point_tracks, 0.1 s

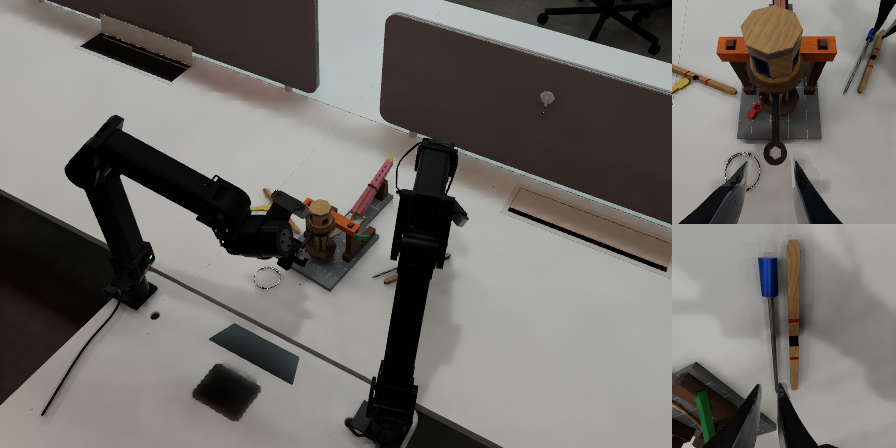R 164 41 1382, -13 71 69, 42 68 -61, 13. L -96 46 1288, 40 10 91, 80 45 -40, 34. Camera 1125, 0 -67 -74
0: (425.3, 202.3, 1.299)
1: (408.6, 237.7, 1.392)
2: (416.2, 248.5, 1.372)
10: (257.2, 242.9, 1.178)
11: (298.4, 253.5, 1.277)
12: (277.6, 240.9, 1.299)

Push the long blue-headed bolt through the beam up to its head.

0: (422.9, 210.4, 1.316)
1: (406.8, 245.0, 1.409)
2: (414.1, 255.5, 1.389)
10: (257.2, 242.9, 1.178)
11: (298.5, 253.6, 1.277)
12: (277.4, 240.9, 1.299)
